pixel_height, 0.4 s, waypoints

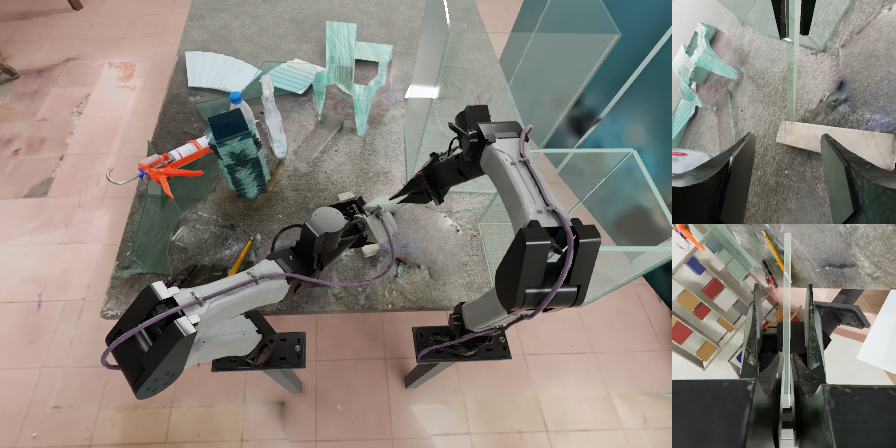R 115 634 430, -72 68 10, 49 61 -62, 5. L 42 688 432, 63 25 74, 47 63 -62, 53. Camera 868, -2 87 50, 100 2 0

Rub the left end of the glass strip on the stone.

R397195235503500500495 L365209192505504497501
